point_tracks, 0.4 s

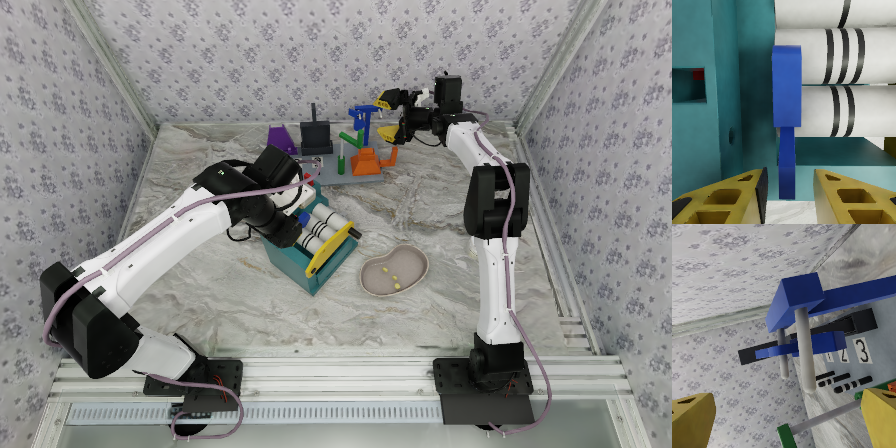R 115 -280 957, -87 -18 46, 23 68 70, 74. L -105 15 762, 20 27 94, 78 54 -32, 23. Camera 855, -1 -50 -86
0: (424.9, 119.3, 0.902)
1: (377.3, 100.5, 0.924)
2: (382.4, 132.2, 0.990)
10: (263.4, 214.2, 0.649)
11: (293.0, 236.9, 0.756)
12: (278.0, 225.7, 0.769)

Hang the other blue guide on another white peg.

0: (426.1, 117.4, 0.895)
1: (378.1, 98.3, 0.917)
2: (383.2, 130.3, 0.983)
10: (264.0, 211.3, 0.650)
11: (295.0, 232.8, 0.757)
12: (280.0, 221.9, 0.770)
